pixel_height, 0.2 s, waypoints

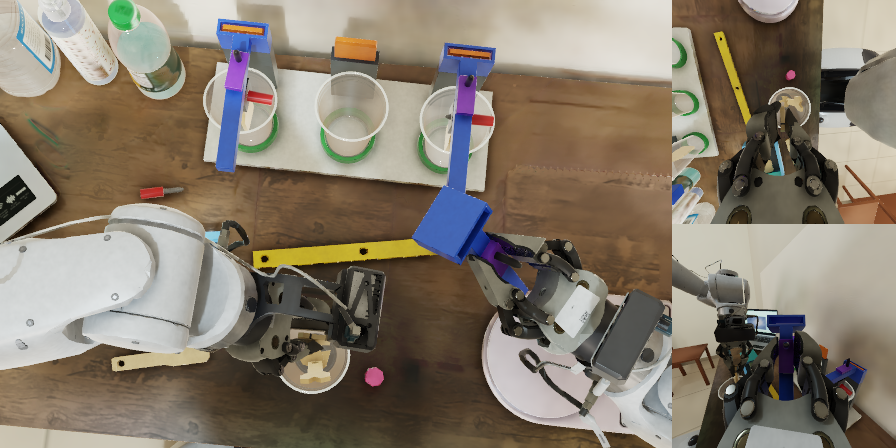R 127 711 96, -79 -35 51, 54 0 84, 19. L -25 845 26, 48 86 -14, -13 -9 -99, 5. Camera 1007, 0 99 16, 100 0 0

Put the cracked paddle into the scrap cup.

R486249295500500500481 L311339154500500500495
